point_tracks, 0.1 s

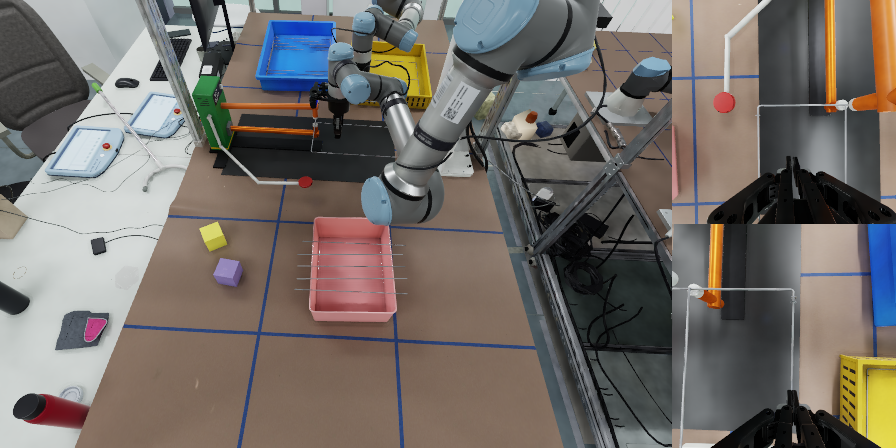R 91 -525 1443, -2 58 81, 6 -81 58, 4. L 6 -330 1270, -3 58 82, 7 -81 58, 8. Camera 1007, 2 -58 -82
0: (360.0, 71.8, 1.345)
1: (357.7, 100.4, 1.436)
2: (357.9, 97.0, 1.449)
10: (338.9, 106.9, 1.172)
11: (338.0, 132.2, 1.278)
12: (337.5, 137.2, 1.262)

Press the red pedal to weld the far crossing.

0: (360.0, 71.8, 1.345)
1: (357.7, 100.2, 1.437)
2: (357.9, 97.3, 1.448)
10: (318.6, 123.5, 1.119)
11: (319.6, 148.8, 1.224)
12: (319.0, 153.3, 1.211)
